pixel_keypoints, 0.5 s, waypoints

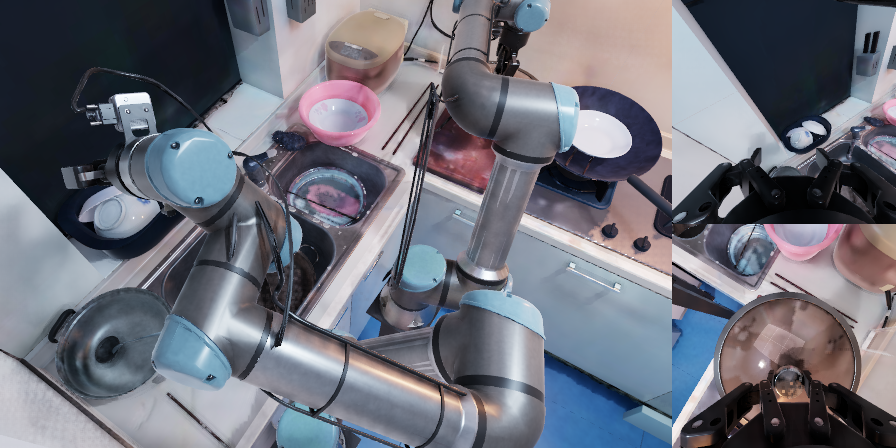R 487 -438 1320, 0 57 82, 1 -82 57, 48. L -327 -82 663, -63 -9 77, 77 -24 59, 88. Camera 1315, 0 -56 -83

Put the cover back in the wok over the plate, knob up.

R750240452731298468728288450 L305417500
